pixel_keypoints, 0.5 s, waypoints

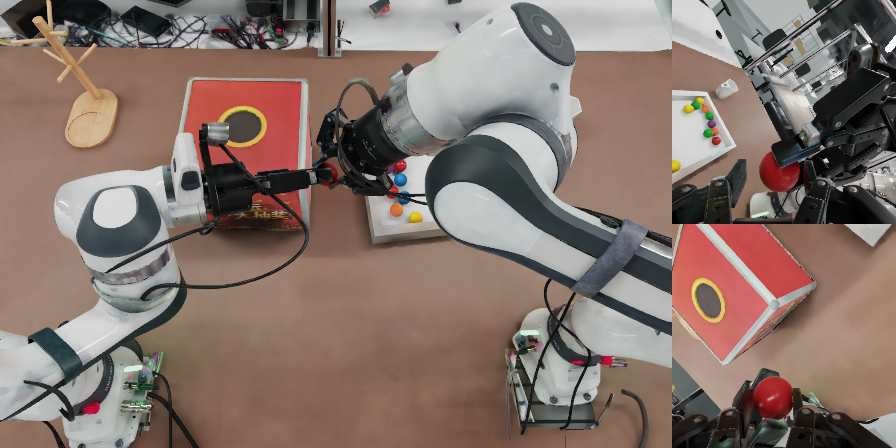R -11 -79 618, -55 24 80, 60 78 18, 35. L -25 -76 629, 93 -19 31, 33 11 -94, 52. Camera 1027, 2 -38 -92

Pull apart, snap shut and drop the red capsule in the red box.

R543381502490418507498433497 L406449497490430492476430500
